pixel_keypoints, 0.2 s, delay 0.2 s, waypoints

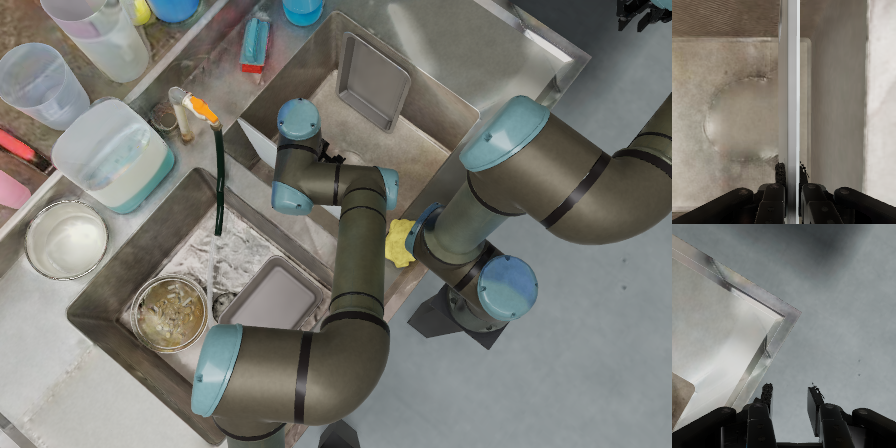R 566 -382 1110, 0 22 98, 99 14 -3, 31. L -64 -114 1317, 0 22 97, -63 76 -17, 10. Camera 1575, 0 -22 -98

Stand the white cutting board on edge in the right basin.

R829146500779199500809205500 L468408521469438520474428518
